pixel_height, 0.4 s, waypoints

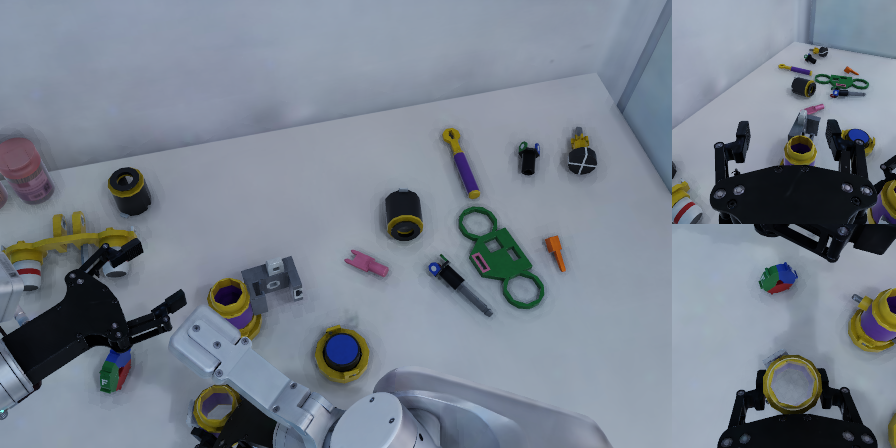R -111 671 209, -61 71 36, 53 2 85, 46. L -179 583 314, 74 8 66, 67 -1 -75, 68. Camera 744, 0 84 54, 100 0 0

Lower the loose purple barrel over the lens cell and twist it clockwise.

R287361088502445500455 L149278161500500500501
